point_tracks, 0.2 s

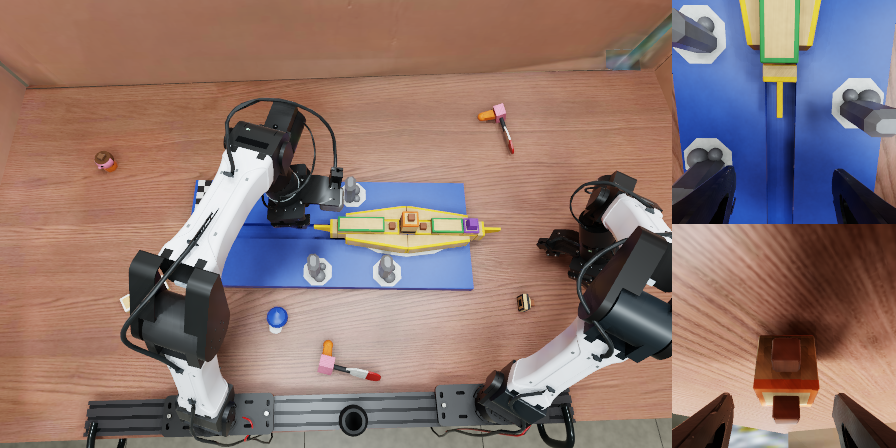R 524 105 885, 41 58 70, 56 -77 30, 57. L -64 -23 829, 24 35 91, -2 93 -36, 57. Camera 909, 0 -36 -93
0: (596.5, 243.5, 0.801)
1: (588.8, 291.8, 0.874)
2: (603.5, 261.1, 0.897)
10: (279.9, 183.8, 0.721)
11: (301.3, 230.7, 0.816)
12: (303.2, 193.1, 0.843)

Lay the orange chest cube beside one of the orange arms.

0: (598.2, 245.6, 0.803)
1: (588.5, 293.3, 0.877)
2: (604.2, 262.6, 0.900)
10: (279.9, 183.8, 0.721)
11: (301.3, 230.7, 0.816)
12: (303.2, 193.0, 0.843)
